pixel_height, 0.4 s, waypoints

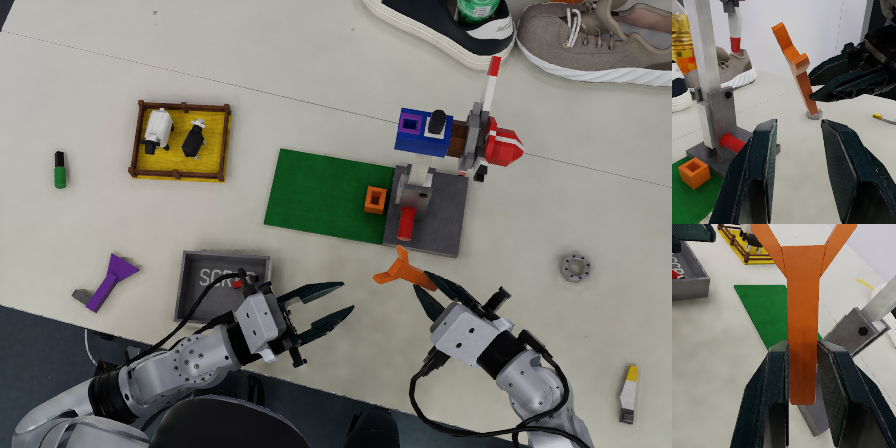R 104 798 171, -63 29 73, 60 -42 68, 15. L 4 793 153, 91 -8 40, 40 -2 -92, 26. Camera 947, 0 96 29, 100 0 0

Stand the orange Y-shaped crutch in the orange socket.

R399283145520518526485 L340299154499500499500
